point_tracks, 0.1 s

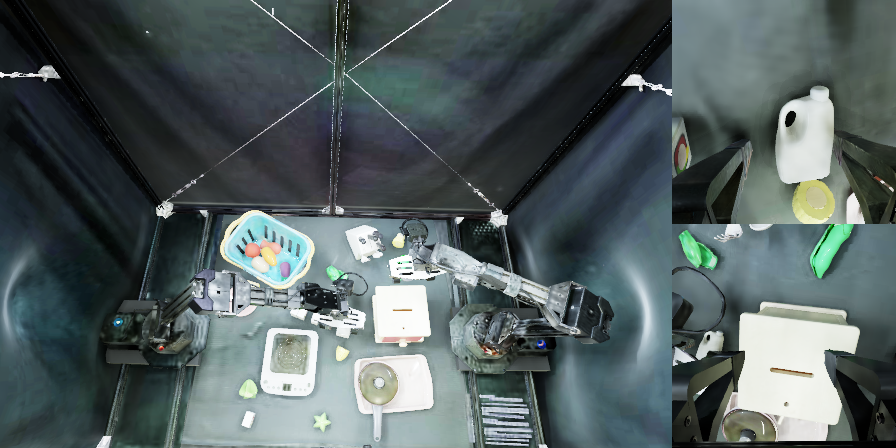R 194 145 1094, -17 33 93, 98 -3 19, 60. L 16 320 1228, 12 50 86, 97 11 -20, 60. Camera 1261, 3 -44 -90
0: (422.8, 266.5, 0.983)
1: (392.6, 277.5, 1.086)
2: (420.2, 275.7, 1.102)
10: (336.6, 315.6, 1.125)
11: (353.7, 329.5, 1.220)
12: (328.5, 325.2, 1.236)

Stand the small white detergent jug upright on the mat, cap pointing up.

0: (422.9, 266.5, 0.983)
1: (392.7, 277.5, 1.086)
2: (420.3, 275.7, 1.102)
10: (338.9, 308.4, 1.131)
11: (354.1, 326.6, 1.221)
12: (328.6, 322.6, 1.234)
